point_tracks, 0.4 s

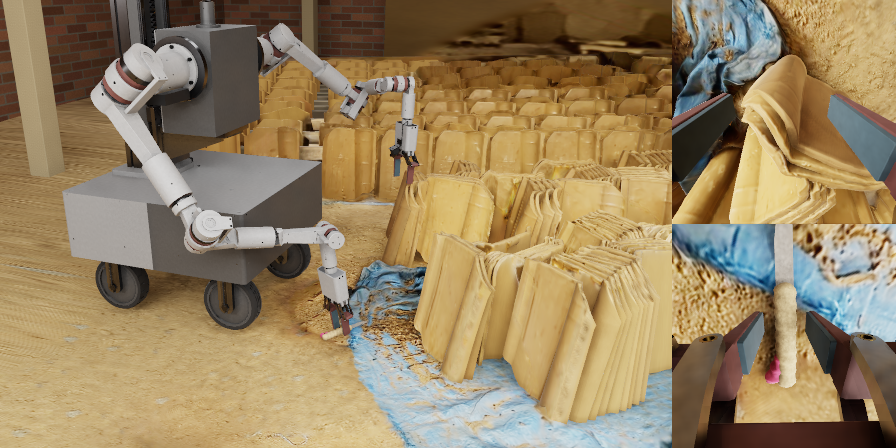R 15 296 1913, 15 89 44, 61 27 -74, 39. L 222 -146 2220, -3 94 35, -41 -33 85, 78. Camera 955, 0 -94 -34
0: (334.9, 292.0, 1.860)
1: (334.8, 323.4, 1.935)
2: (347.6, 331.3, 1.891)
10: (405.4, 144.7, 2.178)
11: (395.7, 176.0, 2.262)
12: (410.3, 184.1, 2.179)

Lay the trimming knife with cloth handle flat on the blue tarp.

0: (334.9, 292.2, 1.862)
1: (338.8, 326.2, 1.922)
2: (343.1, 328.8, 1.907)
